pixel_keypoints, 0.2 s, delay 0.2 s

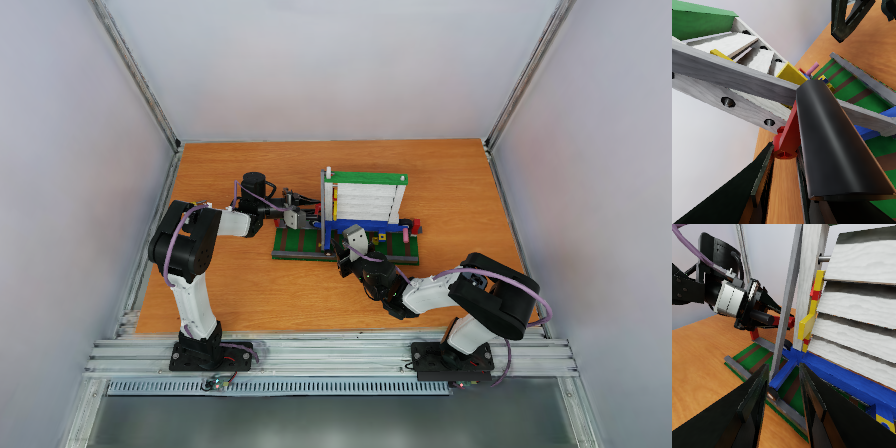R 11 41 920, -52 -61 60, 85 -46 27, 31. L -58 -50 989, 96 -7 28, -4 94 35, 22. Camera 944, 0 -52 -85

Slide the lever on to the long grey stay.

R530569500495531499513515501 L441478500484481497484466501
